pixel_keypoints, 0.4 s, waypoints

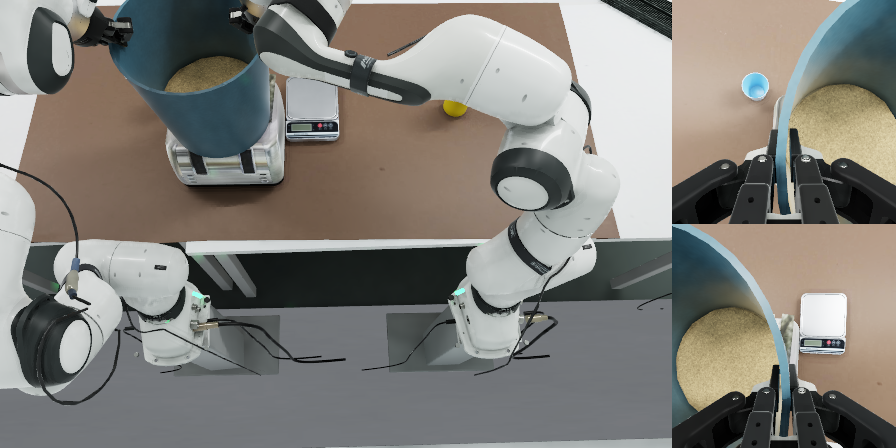R -139 -372 928, -15 0 99, 99 -2 15, 11. L -421 -355 917, 6 -14 99, 99 -10 -7, 11. Camera 1154, 1 -36 -93

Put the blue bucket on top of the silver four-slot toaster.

R433185517415226512451228518 L254210512306232509273239513
